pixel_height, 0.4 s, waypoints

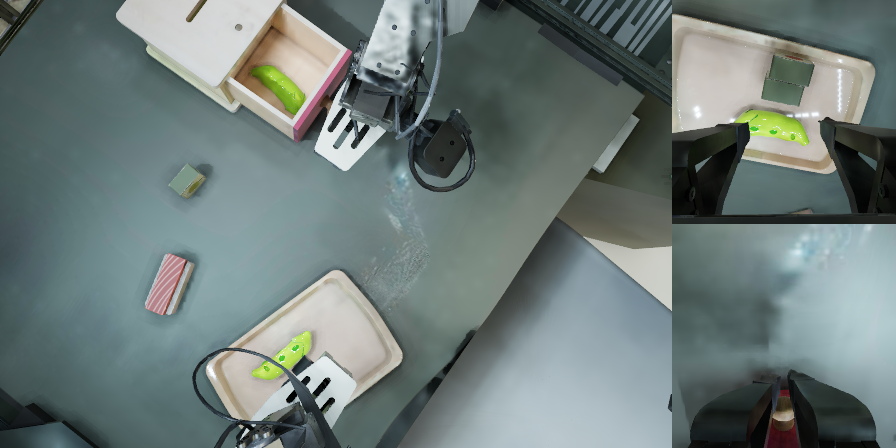R 15 675 187, -9 99 5, -57 -1 -82, 4. L -53 636 -141, 0 100 0, -65 0 -76, 51. Camera 727, -1 100 8, 100 1 0

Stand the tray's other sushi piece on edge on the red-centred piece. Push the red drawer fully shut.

R353120051500501500499 L303402086501523499501
